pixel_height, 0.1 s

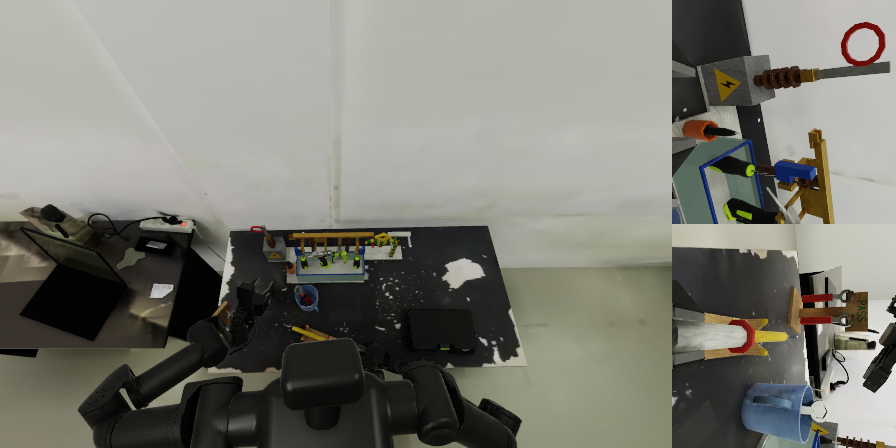R 41 1240 129, -91 27 33, 34 0 94, 22. L -259 1100 333, 21 50 84, 97 0 -24, 45. Camera 1300, 0 89 47, 100 0 0

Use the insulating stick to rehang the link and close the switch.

R350350104502512501478 L265284201500500500501
